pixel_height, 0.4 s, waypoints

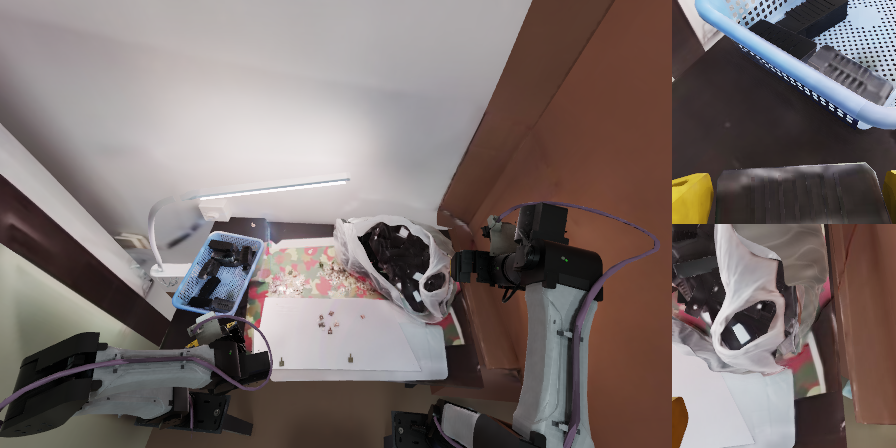R 327 544 311, 5 88 47, 99 0 -11, 94. L -308 778 245, -45 57 69, 85 5 52, 76. Camera 851, 1 78 63, 100 -2 0

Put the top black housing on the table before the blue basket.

L220339039501499496489
